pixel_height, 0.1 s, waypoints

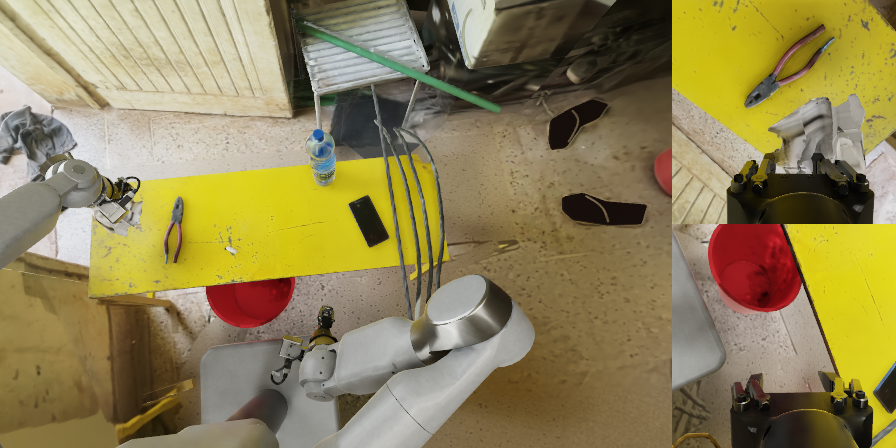R -40 1087 22, -4 93 37, 25 -35 90, 67. L -579 1022 341, -17 97 20, -69 3 -73, 38. Camera 1199, 0 97 26, 100 0 0

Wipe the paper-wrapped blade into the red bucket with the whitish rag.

R322319112500500500501 L141196195498541504462
